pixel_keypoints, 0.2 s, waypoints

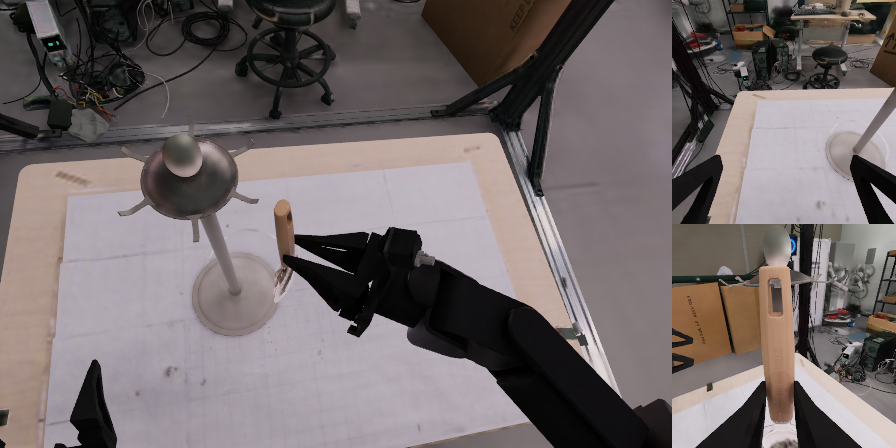R -38 29 427, -93 -37 6, 35 -81 47, 21. L -291 153 405, -20 -69 70, 98 -9 20, 99. Camera 711, 12 -42 -90

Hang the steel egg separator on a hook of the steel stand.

R572608503460555514467531490
